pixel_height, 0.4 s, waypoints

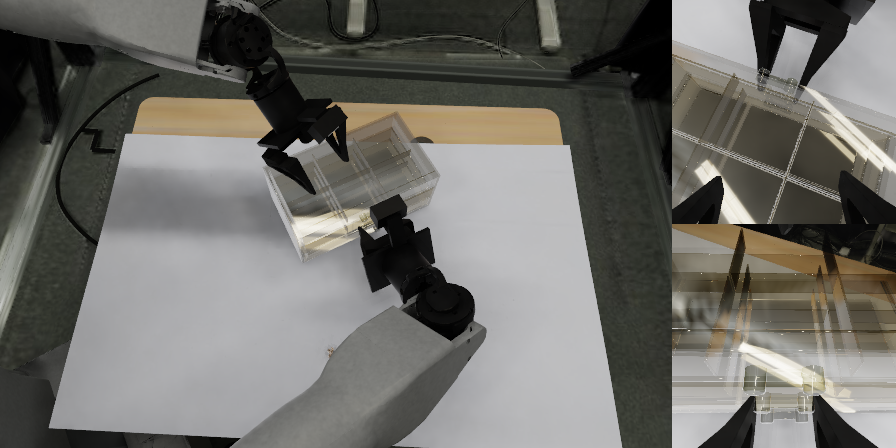R 46 672 285, -37 50 78, 90 -1 44, 35. L -24 609 350, 49 75 -45, -68 0 -73, 71. Camera 726, -1 92 40, 100 2 0

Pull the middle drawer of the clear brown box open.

R378236055500500500488 L326171117500500500501
